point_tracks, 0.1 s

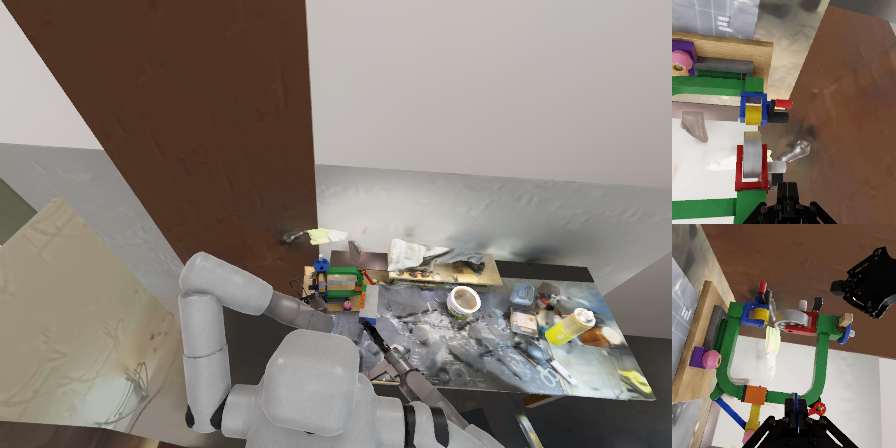R 94 344 1054, -57 -59 57, -13 -62 -77, 2. L -82 257 1061, -16 -2 99, -98 11 -16, 0. Camera 1193, 2 -65 -76
0: (385.0, 348.7, 0.985)
1: (362.6, 321.9, 1.062)
2: (362.2, 319.6, 1.045)
10: (316.4, 305.4, 0.942)
11: (310.5, 296.1, 1.059)
12: (316.0, 295.3, 1.062)

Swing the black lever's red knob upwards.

0: (380.5, 348.8, 0.986)
1: (358.4, 321.8, 1.062)
2: (358.0, 319.7, 1.046)
10: (316.4, 305.3, 0.943)
11: (310.4, 296.1, 1.059)
12: (316.0, 295.3, 1.063)
